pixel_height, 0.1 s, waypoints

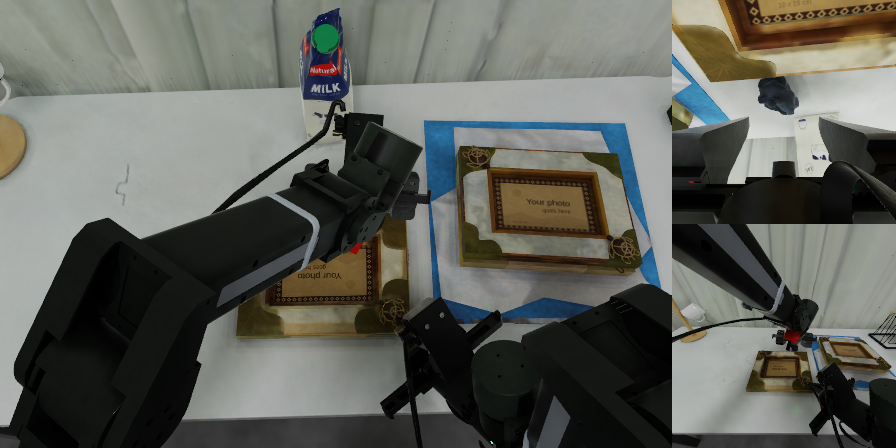R 71 656 180, -52 48 71, -80 1 -60, 0. L 22 639 370, 5 78 62, -100 -1 9, 67. Camera 702, -2 90 44, 100 2 0

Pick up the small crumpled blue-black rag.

R403325046 L366187063500480500501
